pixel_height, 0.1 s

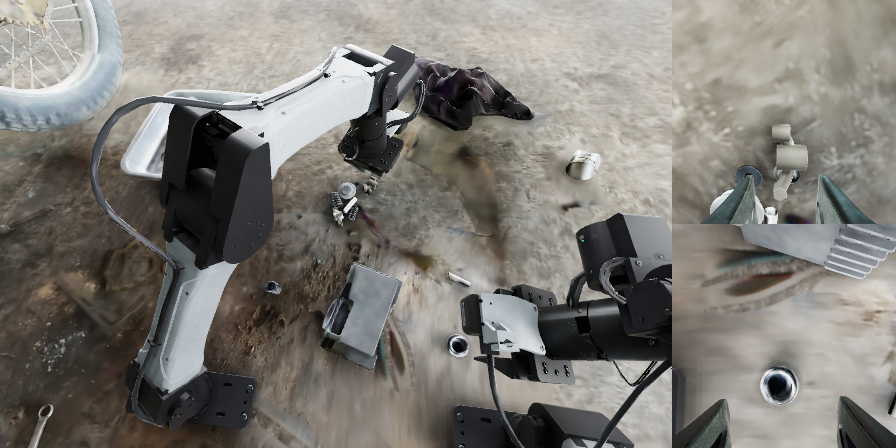R 176 452 51, -50 87 5, 8 -2 100, 54. L 46 506 379, 9 99 13, 85 -1 -53, 33. Camera 562, -5 89 45, 100 5 0

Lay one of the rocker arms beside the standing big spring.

R483337110500500500501 L373172052501500502499
